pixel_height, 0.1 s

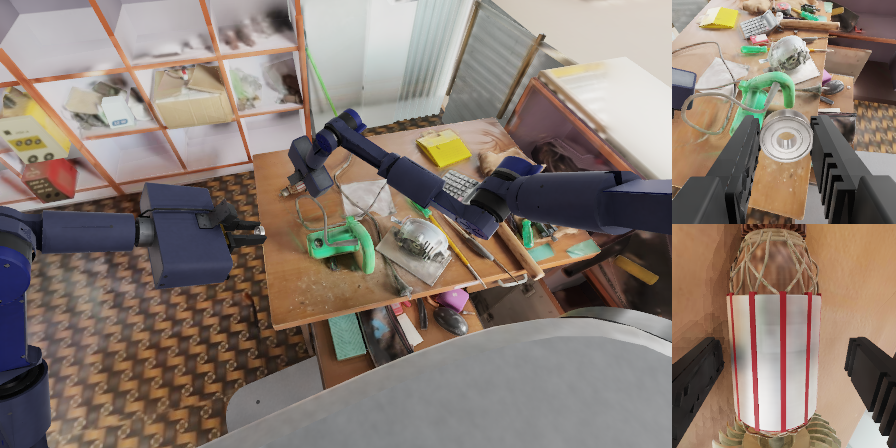R -97 722 644, -27 88 39, -50 -48 72, 55. L -128 432 272, 74 57 36, 44 0 -90, 21. Base. Head -22 56. Camera 765, 0 83 56, 100 0 0

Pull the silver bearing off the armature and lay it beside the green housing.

R304168089496501496477 L255233333500500500479 B500500500 E500500
